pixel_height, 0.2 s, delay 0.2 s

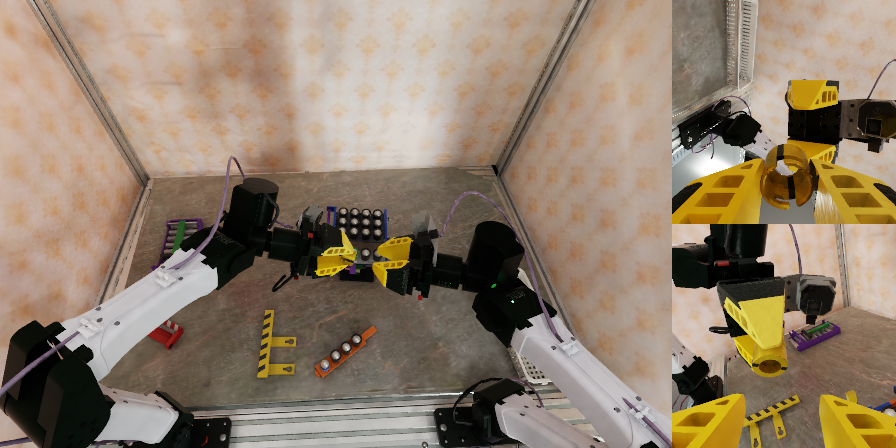R 91 533 347, -96 11 27, 29 26 92, 43. L 24 533 354, 96 27 -1, 27 -94 21, 27. Camera 833, 1 78 62, 100 -2 0

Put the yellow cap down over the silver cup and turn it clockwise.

R380261305503494504501 L345255303502502498473
